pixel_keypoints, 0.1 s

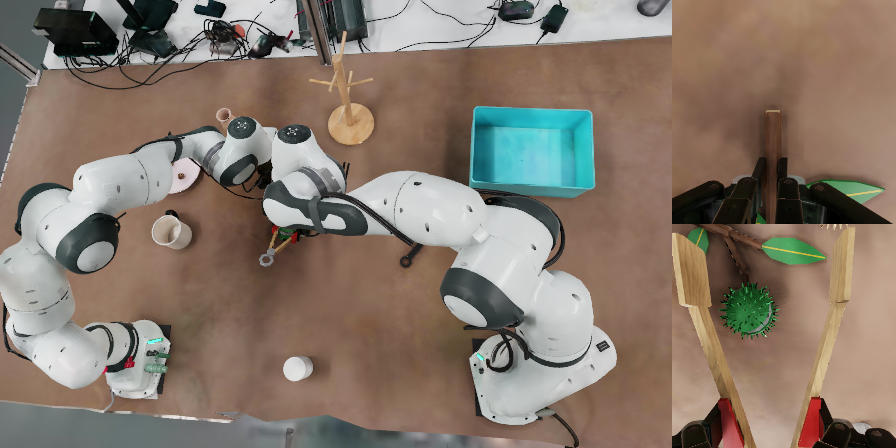R -131 20 1125, -13 56 82, 89 43 -16, 73. L -177 -136 1356, 15 27 95, 76 -65 7, 14. Camera 1247, -14 -27 -95

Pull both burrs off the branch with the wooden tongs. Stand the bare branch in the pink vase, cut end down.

R448488493429514490458535500 L435416500448435500444441501
